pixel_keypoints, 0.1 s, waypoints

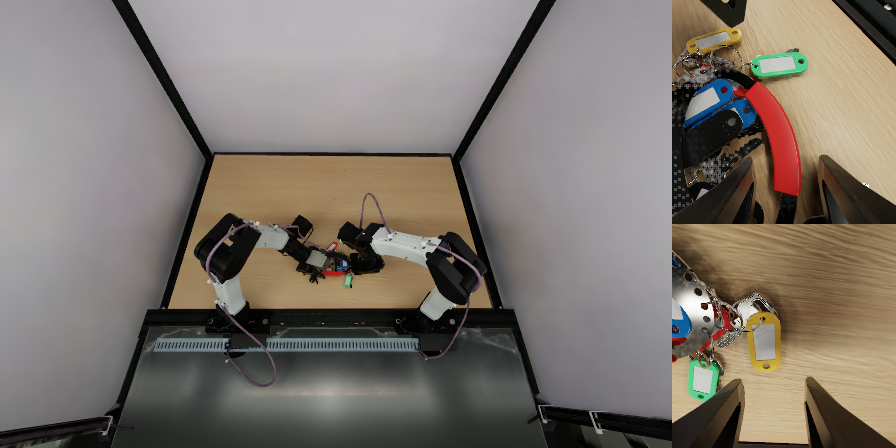R 98 164 954, 2 52 85, 99 -12 5, 38. L -41 169 980, 68 61 41, -42 78 -46, 40. Camera 950, 0 -50 -87

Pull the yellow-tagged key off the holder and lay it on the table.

R531548499521570500534567500 L463543503487575511489568492
